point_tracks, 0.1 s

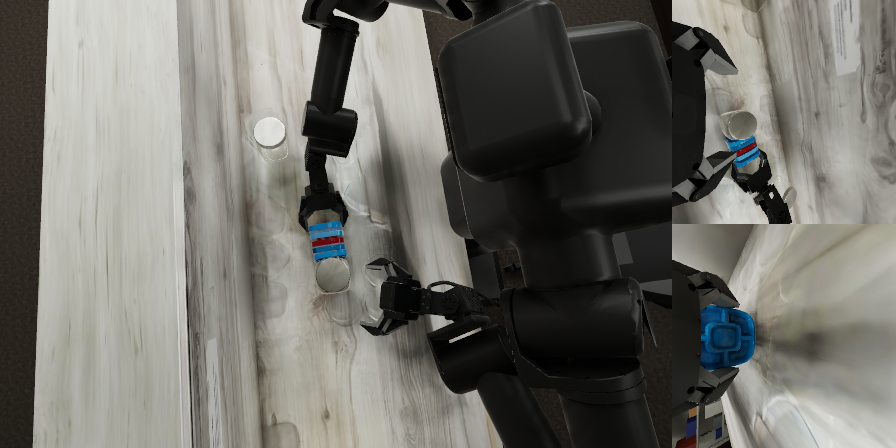R -30 9 1000, 10 82 57, 99 -15 3, 89. L 52 146 759, -76 4 64, 12 -97 20, 107. Camera 1024, 0 -19 -98
0: (319.4, 189.2, 0.932)
1: (305.2, 230.3, 0.998)
2: (344.7, 224.5, 1.002)
10: (412.8, 299.8, 0.682)
11: (364.1, 263.9, 0.771)
12: (357.7, 325.5, 0.747)

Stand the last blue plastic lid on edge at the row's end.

0: (319.4, 189.3, 0.933)
1: (302.1, 230.9, 0.999)
2: (347.8, 224.1, 1.003)
10: (412.8, 299.8, 0.682)
11: (364.1, 263.9, 0.772)
12: (357.7, 325.4, 0.747)
